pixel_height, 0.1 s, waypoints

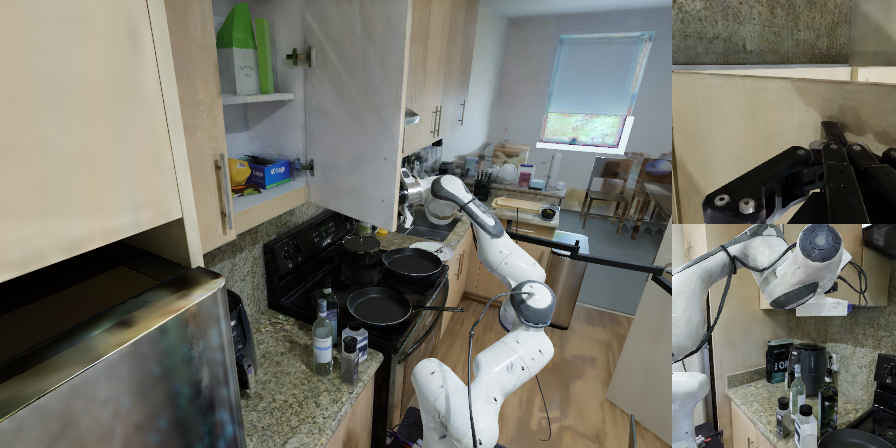R 69 396 1170, -97 14 -18, 18 1 -98, 0. Camera 1021, 0 37 93, 100 0 0

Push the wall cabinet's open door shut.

R324210622501525485499
